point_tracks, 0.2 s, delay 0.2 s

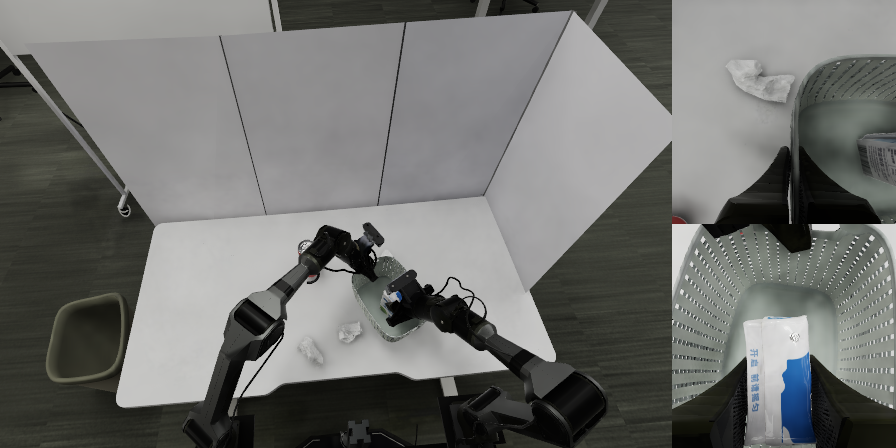R 156 202 973, -37 8 93, 77 -53 36, 36. L 93 121 1042, 44 40 80, 51 63 -59, 2. Camera 1074, -2 -57 -82
0: (422.4, 307.0, 0.862)
1: (387.8, 307.9, 0.963)
2: (403.1, 295.0, 0.983)
10: (351.8, 252.9, 0.945)
11: (371.4, 270.1, 1.035)
12: (367.0, 264.6, 1.048)

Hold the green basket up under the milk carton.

0: (422.7, 309.1, 0.865)
1: (393.8, 306.7, 0.973)
2: (399.2, 302.1, 0.980)
10: (352.1, 252.9, 0.943)
11: (372.0, 270.0, 1.033)
12: (368.0, 265.0, 1.045)
